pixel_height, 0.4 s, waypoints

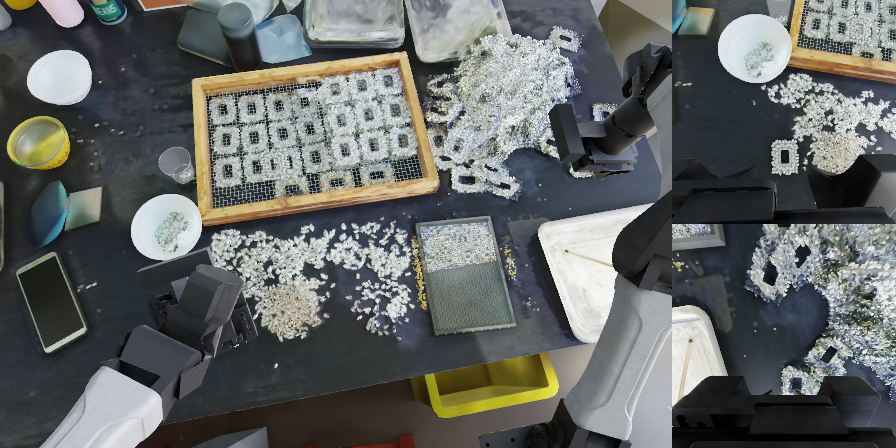R 472 729 374, -11 99 -3, -4 3 100, 32. L -188 710 82, -16 88 44, 94 1 33, 74. Camera 763, -1 94 34, 100 1 0

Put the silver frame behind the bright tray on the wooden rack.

R598165033502500499499 L221330042502499501499
